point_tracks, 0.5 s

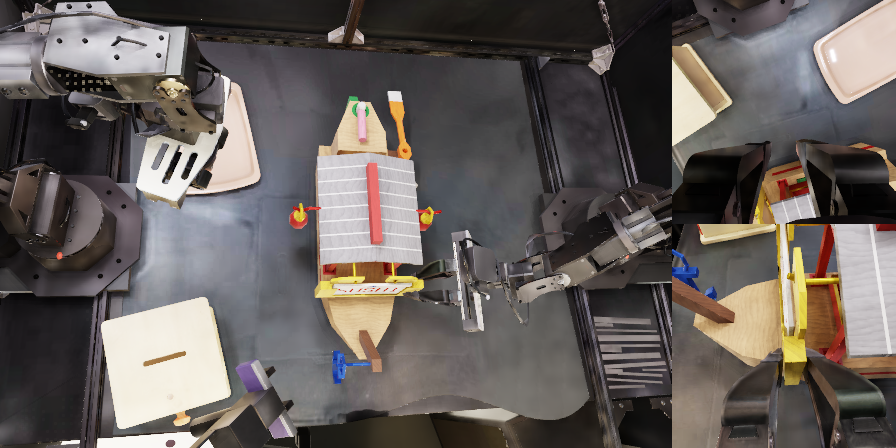R 117 102 792, -93 16 32, -5 -95 32, 13. L -163 -60 601, -19 30 94, 27 -90 34, 18. Camera 861, 18 -31 -93
0: (487.2, 278.9, 0.753)
1: (410.5, 298.2, 0.787)
2: (408.5, 278.1, 0.797)
10: (193.6, 126.8, 0.489)
11: (207.1, 160.9, 0.608)
12: (195.8, 188.0, 0.595)

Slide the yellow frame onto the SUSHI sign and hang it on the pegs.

0: (485.1, 274.2, 0.760)
1: (408.7, 288.9, 0.796)
2: (407.6, 276.7, 0.803)
10: (193.5, 127.0, 0.489)
11: (207.2, 161.1, 0.608)
12: (195.8, 188.3, 0.595)
